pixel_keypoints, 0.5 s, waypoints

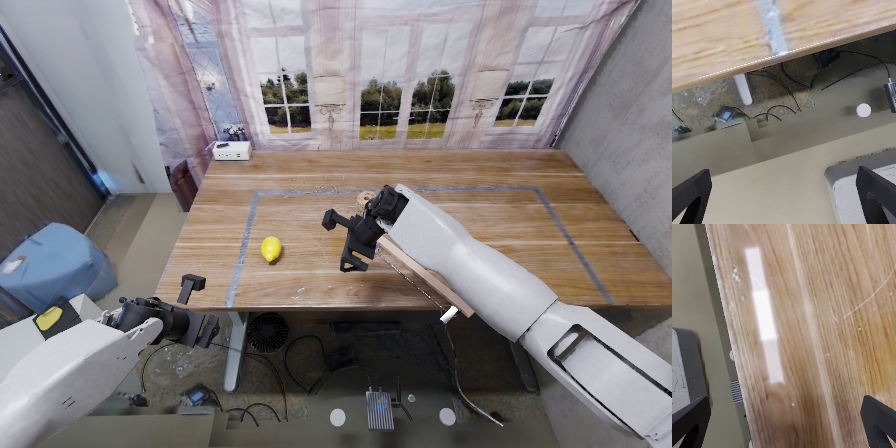R 29 75 835, -42 54 73, 22 -72 66, 89. L -316 234 761, 11 32 94, 96 21 -18, 89. Base. Camera 814, 0 -68 -73

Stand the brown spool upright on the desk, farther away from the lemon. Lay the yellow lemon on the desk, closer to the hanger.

R531500499504566499513515499 L332649498384661497342643499 B500500500
